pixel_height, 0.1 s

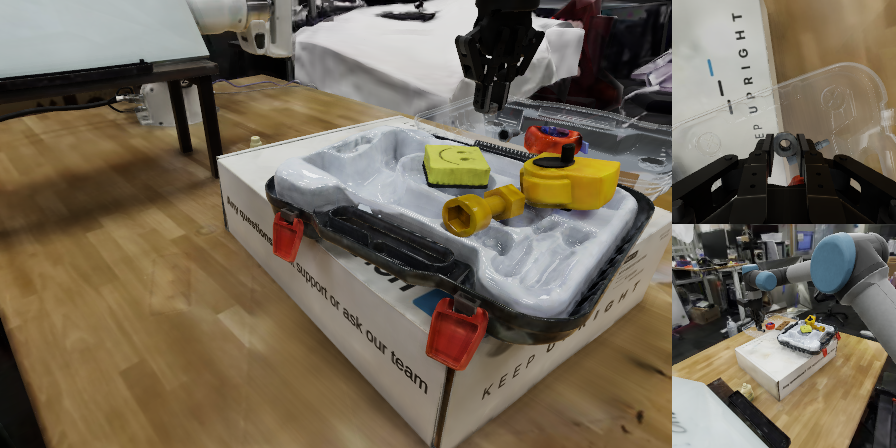R 209 156 603, 0 100 -1, 89 0 45, 20. Camera 331, 0 51 86, 100 1 0

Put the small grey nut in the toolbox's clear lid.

R488114151500500500480
